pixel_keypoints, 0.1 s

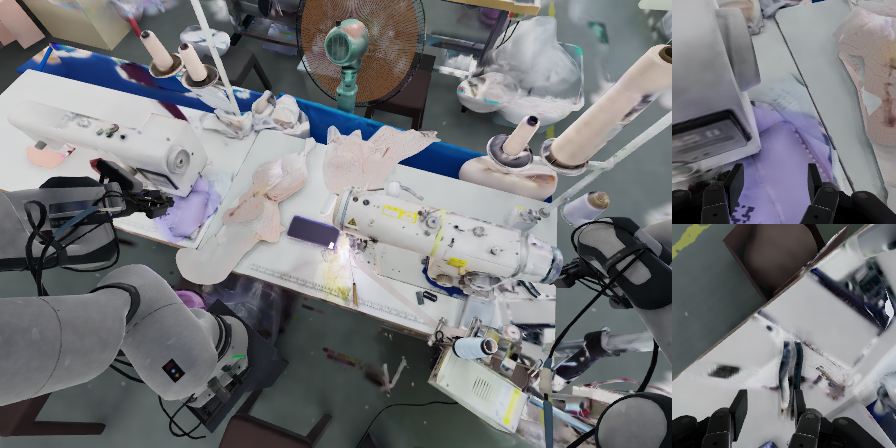R 594 140 850, -13 37 92, -83 47 -31, 43. L -504 -74 917, 34 -15 93, 82 53 -22, 58. Camera 920, 0 -42 -91

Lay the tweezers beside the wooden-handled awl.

R757560500724569498711585501 L290477529338476527316456524
